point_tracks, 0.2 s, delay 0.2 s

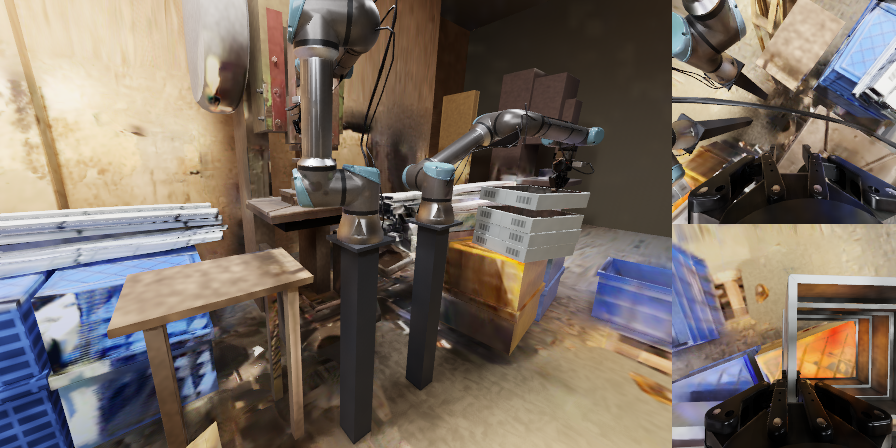R 1174 -167 1378, -8 96 25, -94 1 -34, 13. L -122 -373 1150, 4 97 23, -92 -5 40, 46. Camera 374, 0 -97 -25
0: (561.8, 170.1, 1.347)
1: (557.1, 193.0, 1.383)
2: (553.1, 192.8, 1.372)
10: (306.9, 111.8, 1.123)
11: (302.2, 141.1, 1.163)
12: (315.2, 140.0, 1.137)

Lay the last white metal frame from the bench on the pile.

0: (561.8, 170.9, 1.347)
1: (556.3, 193.7, 1.381)
2: (553.8, 193.6, 1.374)
10: (306.9, 111.7, 1.123)
11: (302.3, 141.0, 1.163)
12: (315.2, 139.9, 1.137)
